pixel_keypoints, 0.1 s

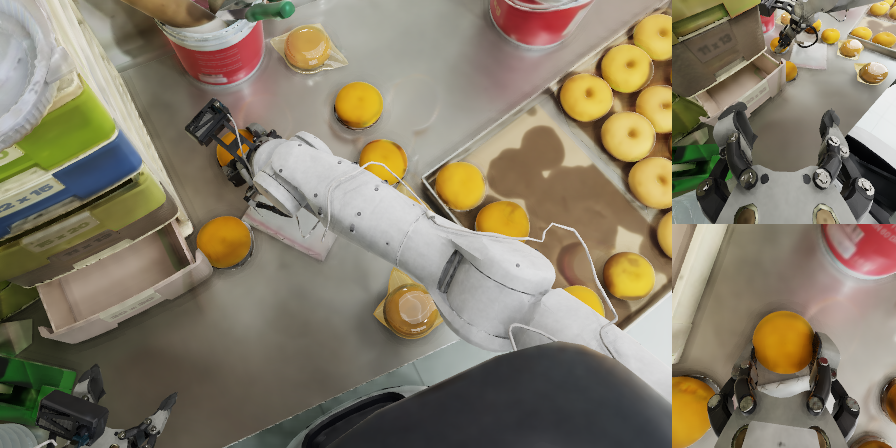R -162 -122 1061, -45 -22 87, 64 -76 14, 73. L -259 208 797, 27 -73 63, 95 29 -8, 91. Camera 1001, 0 -28 -96

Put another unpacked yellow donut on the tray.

R428395468386410471420353470 L253867500343760500261719500
